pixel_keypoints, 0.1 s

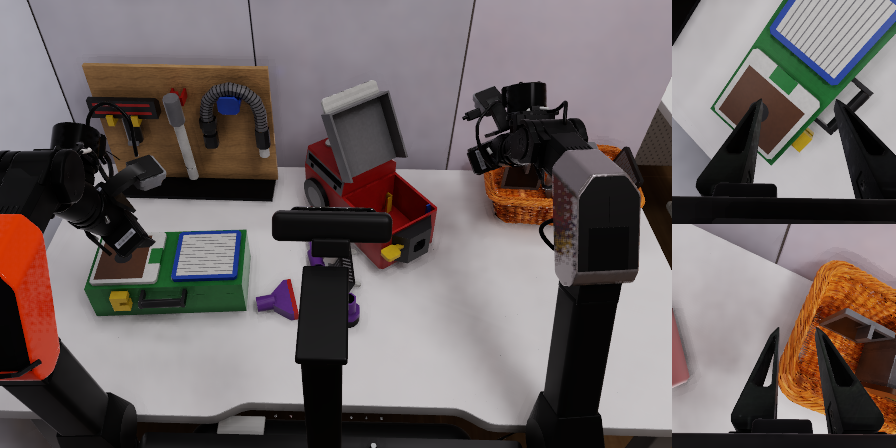R 284 -130 1098, -9 -10 99, 92 -38 4, 25. L -311 14 927, 24 24 94, 65 68 -34, 50. Camera 859, 0 -70 -71

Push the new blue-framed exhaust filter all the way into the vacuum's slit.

R652393466611409466633384469 L274465554321544532309490545
